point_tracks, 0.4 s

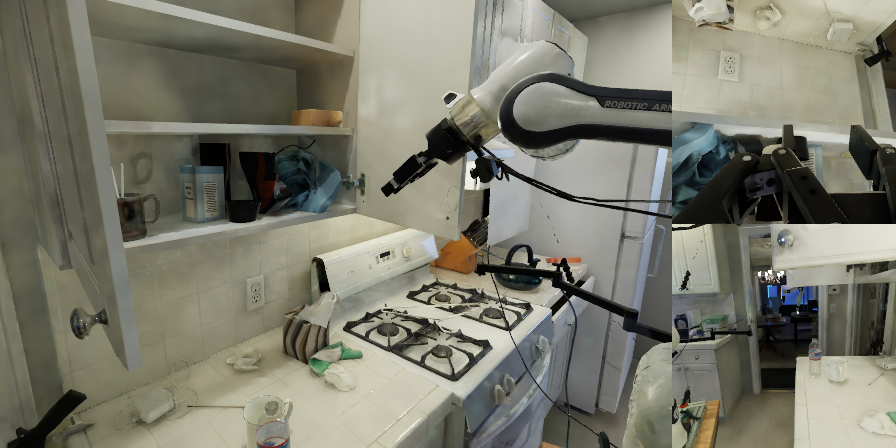R 112 -71 725, -67 57 48, -46 19 -87, 46. Camera 667, 0 -98 -22
0: (440.3, 148.8, 0.667)
1: (397.1, 187.1, 0.754)
2: (386.2, 190.5, 0.696)

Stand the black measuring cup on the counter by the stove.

0: (355.4, 145.7, 0.716)
1: (327.5, 181.3, 0.809)
2: (309.5, 184.2, 0.755)
